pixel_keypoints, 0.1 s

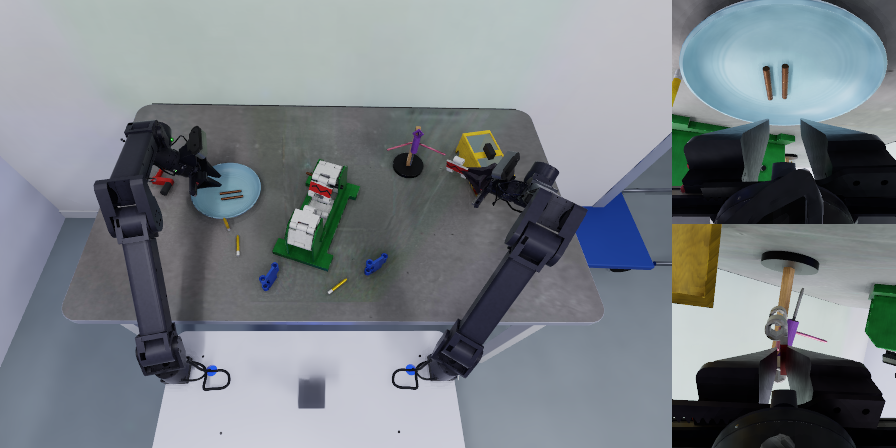R 361 -144 1044, -73 -44 52, -64 72 -28, 6. L -335 -125 1065, 65 28 71, -19 -84 51, 27. Camera 928, 2 -52 -85

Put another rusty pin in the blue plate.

R667446508628418505624424507 L343409500382423502383446498
